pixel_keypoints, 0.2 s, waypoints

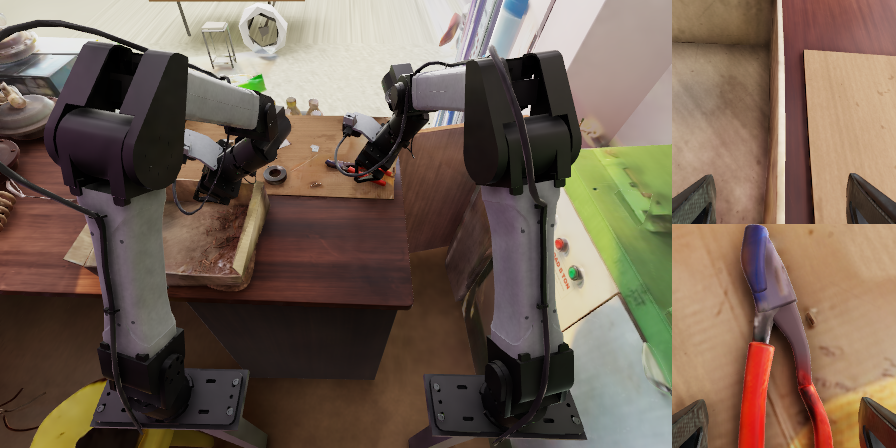R 67 -130 761, -42 39 82, 44 -70 56, 74. L -270 -83 677, -77 26 58, 6 -87 48, 65. Camera 543, -1 -62 -79

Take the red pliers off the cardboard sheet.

R559373503523438506538404501 L403410502374417504362471499
